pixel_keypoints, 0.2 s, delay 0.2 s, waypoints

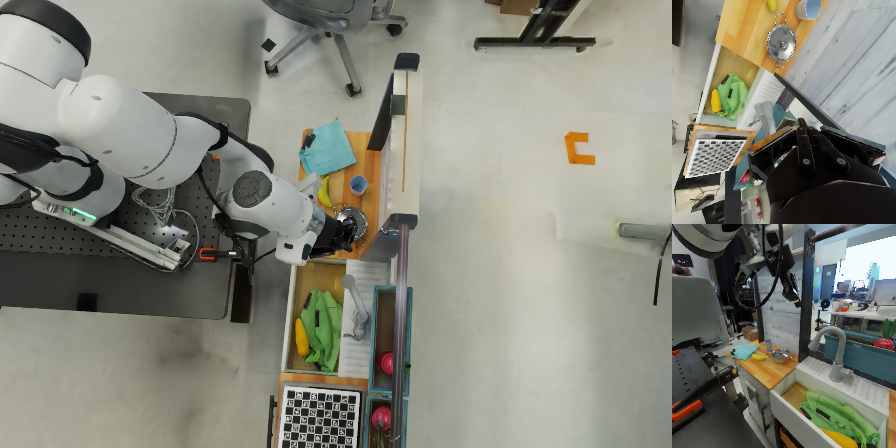R 26 52 1045, 49 32 81, 79 -55 -26, 1. Camera 1318, 0 -22 -98

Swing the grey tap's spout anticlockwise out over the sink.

R480563477506583480510578481
